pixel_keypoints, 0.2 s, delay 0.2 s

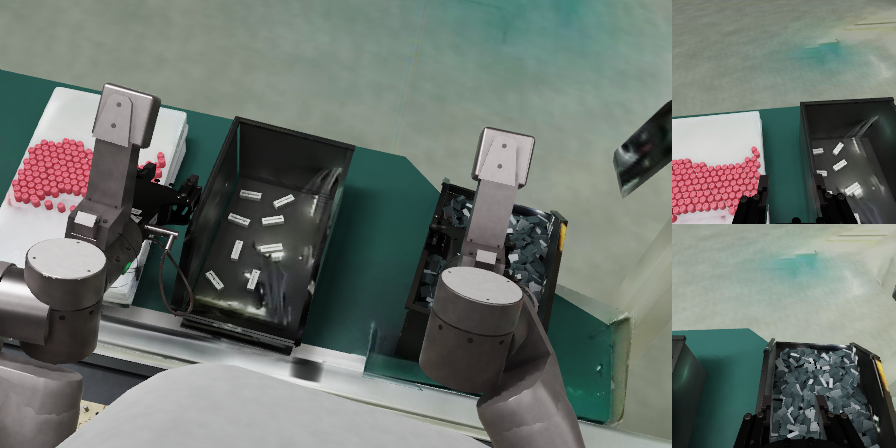R 145 5 894, 13 -31 94, 97 25 -5, 40. L -179 -48 883, 18 -41 89, 96 27 -7, 41. Camera 855, 10 -59 -80

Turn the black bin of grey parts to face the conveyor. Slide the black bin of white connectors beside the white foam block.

R607551517587486515635506514 L312505512377449512328430511
